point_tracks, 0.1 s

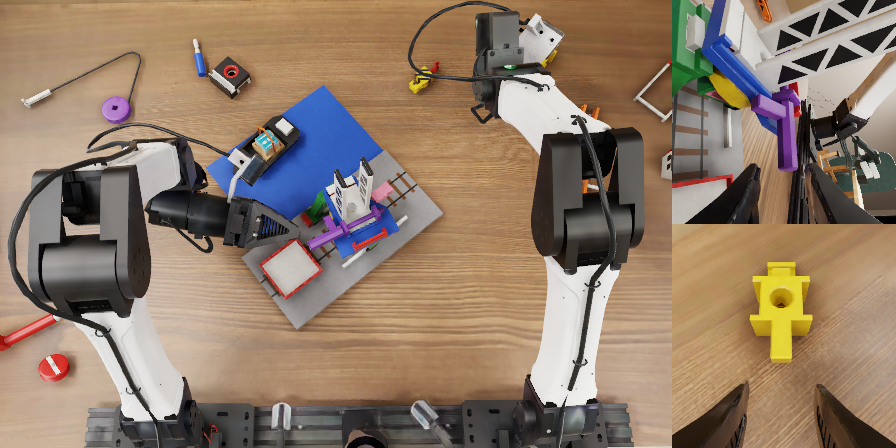R 315 -256 965, 48 -29 83, 75 62 -22, 37. L -67 9 816, 97 18 15, 14 9 -99, 23. Camera 890, -1 -31 -95
0: (503.2, 80.5, 0.866)
1: (505.8, 65.5, 0.971)
2: (533.1, 84.2, 0.959)
10: (207.0, 215.1, 0.798)
11: (290.9, 231.3, 0.795)
12: (289.3, 228.5, 0.838)

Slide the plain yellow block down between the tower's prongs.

0: (507.4, 80.1, 0.877)
1: (509.3, 65.5, 0.982)
2: (536.2, 83.8, 0.970)
10: (207.0, 215.2, 0.798)
11: (290.9, 231.6, 0.795)
12: (289.3, 228.7, 0.837)
